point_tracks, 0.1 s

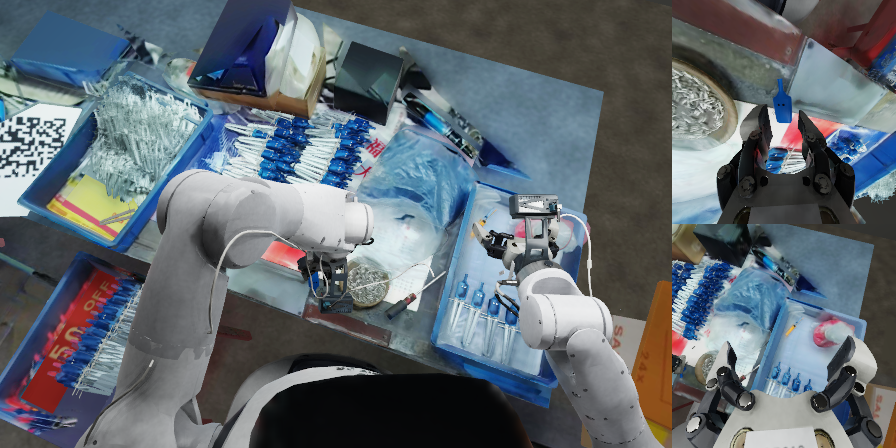R 324 1 813, 1 -57 82, 100 2 0, 126. L -49 119 987, -25 51 82, -96 -1 -29, 35. Camera 1001, 0 -34 -94
0: (531.4, 266.4, 0.714)
1: (469.5, 224.0, 0.813)
2: (547.6, 225.3, 0.813)
10: (326.8, 252.4, 0.888)
11: (302.6, 276.8, 0.979)
12: (326.3, 276.0, 0.995)

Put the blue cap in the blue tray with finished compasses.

10: (325.6, 255.1, 0.899)
11: (302.4, 278.9, 0.990)
12: (324.2, 278.3, 1.005)
